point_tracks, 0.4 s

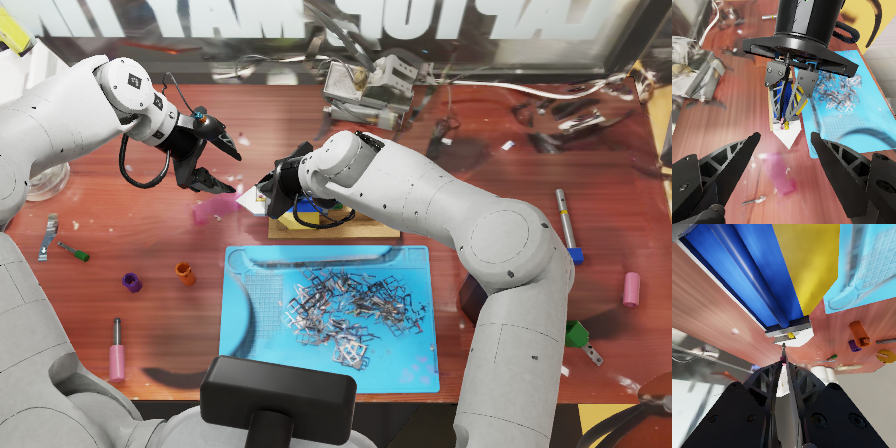R -137 -70 1124, -65 5 76, -39 84 -38, 9. L -178 -91 1083, 57 39 72, -8 91 -42, 70. Camera 1121, 0 -42 -91
0: (300.4, 178.7, 1.032)
1: (263.9, 179.0, 1.129)
2: (257.1, 191.9, 1.118)
10: (182.1, 138.5, 0.996)
11: (229.9, 194.5, 1.064)
12: (237.7, 149.9, 1.102)

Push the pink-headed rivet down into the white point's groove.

0: (300.8, 179.9, 1.037)
1: (263.6, 181.9, 1.132)
2: (258.8, 190.9, 1.125)
10: (182.2, 138.5, 0.996)
11: (229.9, 194.7, 1.064)
12: (237.7, 149.8, 1.102)
